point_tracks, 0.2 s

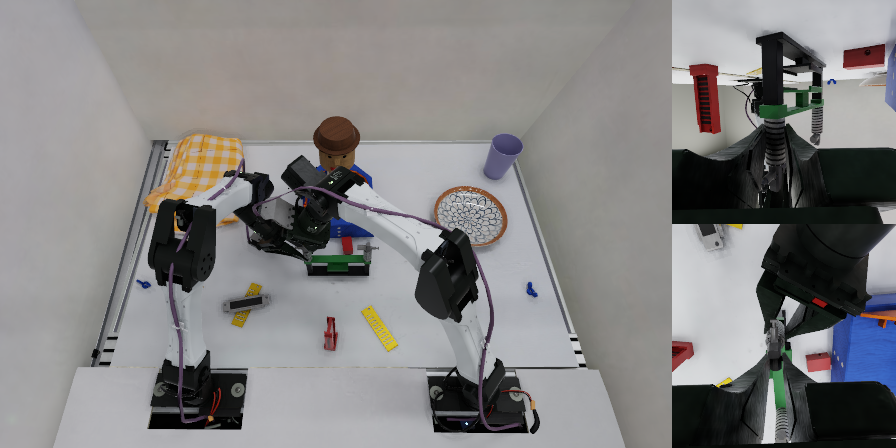R -62 51 906, -43 47 77, 4 -84 54, 12. L -78 75 955, 65 66 38, 50 -75 45, 20. Camera 935, -2 -53 -85
0: (331.1, 221.2, 0.814)
1: (308.8, 251.6, 0.898)
2: (309.9, 239.8, 0.915)
10: (269.5, 222.4, 0.909)
11: (308.5, 248.4, 0.964)
12: (299.9, 261.0, 0.947)

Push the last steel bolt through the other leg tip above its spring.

0: (328.1, 220.6, 0.815)
1: (305.0, 249.0, 0.900)
2: (305.5, 241.5, 0.910)
10: (272.1, 226.7, 0.929)
11: (305.5, 255.8, 0.987)
12: (301.1, 261.9, 0.978)
